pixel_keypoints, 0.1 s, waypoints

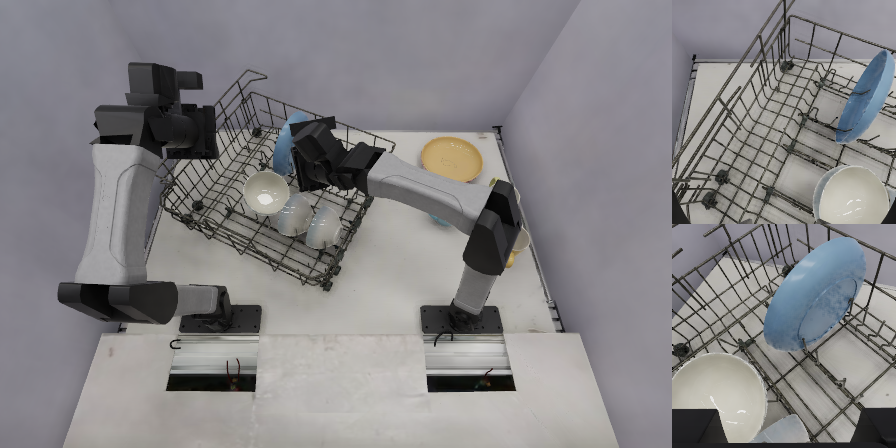R -74 -103 789, -45 -24 86, 88 -29 38, 29. L -282 -149 698, 0 -23 97, 100 1 0, 48. Camera 855, 0 -49 -87

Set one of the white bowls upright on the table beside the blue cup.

R483460528456452527471445523 L342401495387397495353397496
